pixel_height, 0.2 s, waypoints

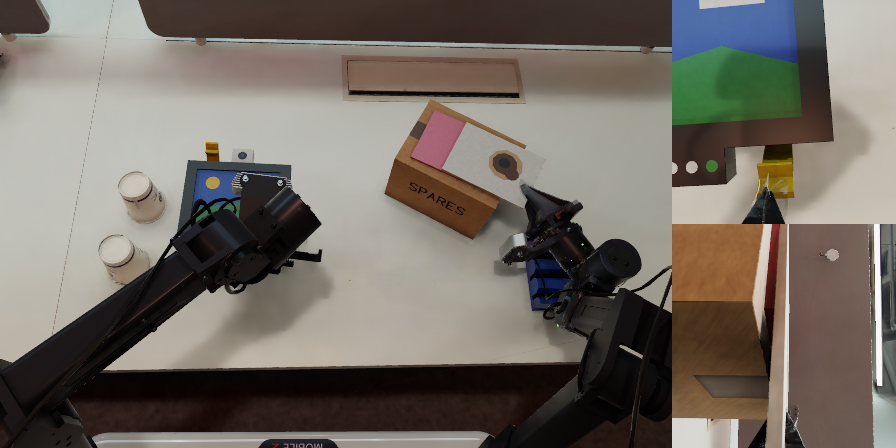R 368 815 434, -51 0 86, 0 -100 0, 5. L -68 766 309, -1 89 45, 99 6 -9, 0. Camera 957, 5 91 41, 100 -6 0

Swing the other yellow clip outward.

R526191144501499500495 L262247188498501500500
